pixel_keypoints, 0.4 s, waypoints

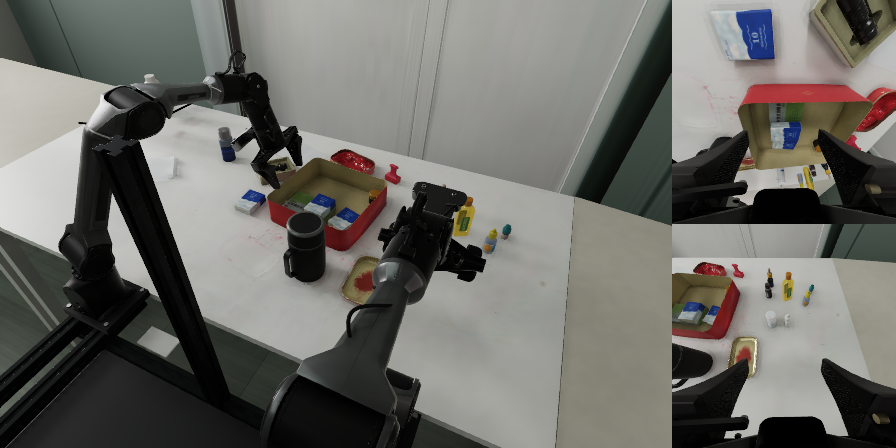R 165 51 704, 28 18 94, 90 29 -32, 97. L -122 -129 1019, 30 75 59, 48 -65 59, 93. Camera 703, 0 -74 -67

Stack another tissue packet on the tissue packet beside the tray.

R591531500565531499629560501 L458365495491411491465453485
